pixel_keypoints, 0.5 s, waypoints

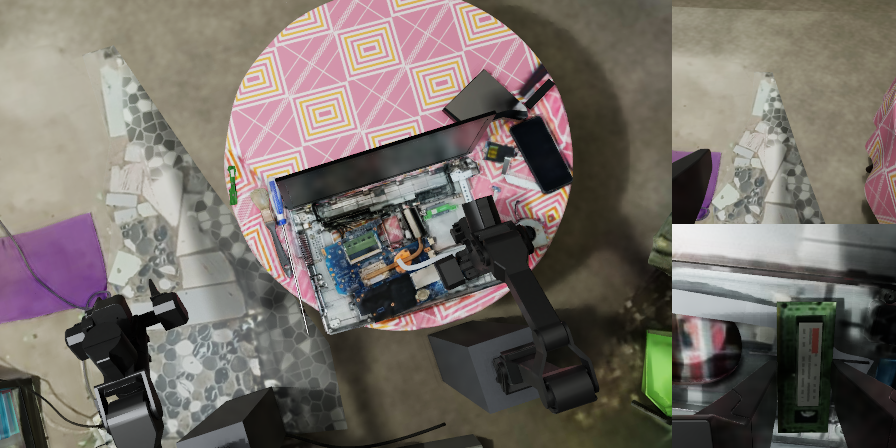R 286 73 1480, 1 12 99, 91 -40 4, 22. L -352 119 1227, -25 -65 72, 94 -33 3, 86. Camera 1511, 0 -11 -99

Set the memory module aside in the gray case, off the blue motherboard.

R651549504627563504652546504 L295688500
